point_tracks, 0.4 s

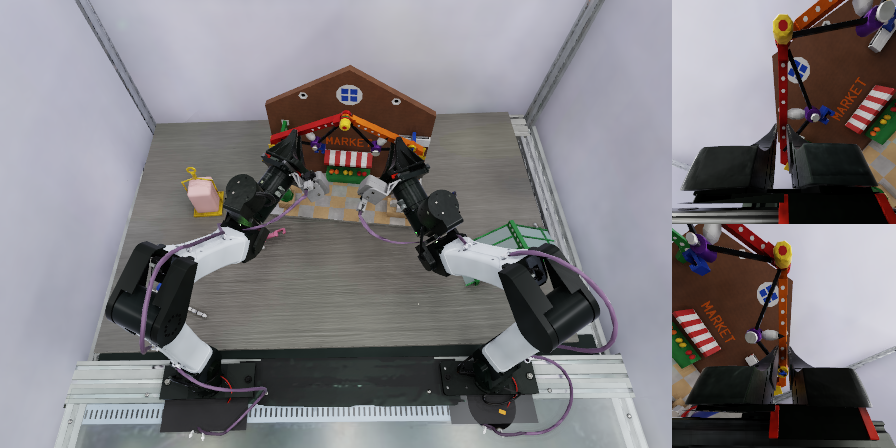R 125 -166 874, -45 -87 18, 45 -40 -80, 12. L -84 -185 887, 57 -81 16, 48 49 73, 12. Camera 966, -2 -50 -87
0: (423.8, 194.2, 0.852)
1: (391.5, 149.1, 0.887)
2: (400.0, 140.7, 0.861)
10: (263.1, 181.9, 0.868)
11: (300.8, 142.0, 0.899)
12: (292.5, 132.5, 0.876)

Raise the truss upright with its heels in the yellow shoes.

0: (423.2, 196.3, 0.860)
1: (392.8, 150.3, 0.891)
2: (398.1, 145.1, 0.875)
10: (264.1, 184.4, 0.877)
11: (299.7, 143.2, 0.905)
12: (294.6, 137.3, 0.891)
